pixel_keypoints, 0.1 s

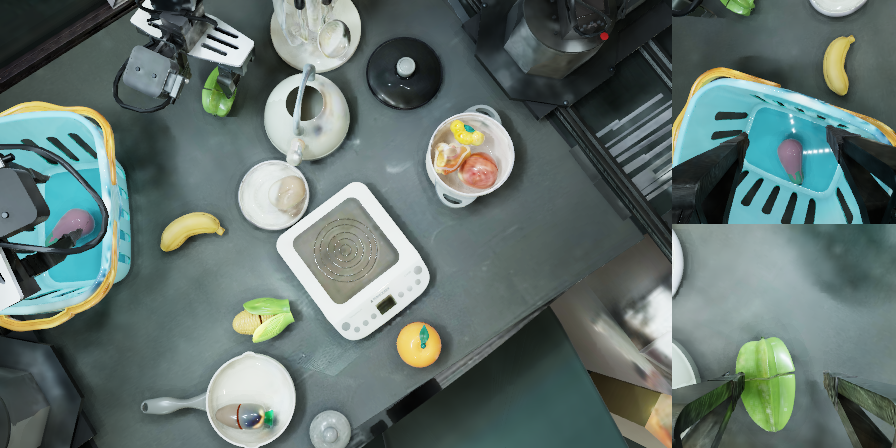R -183 -202 694, -11 39 92, -91 -40 6, 59. L -308 -18 532, 31 -28 91, 45 88 12, 60. Camera 703, 0 -14 -99

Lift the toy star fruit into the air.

R368212537406315531362287534 L125530426249515447203407430
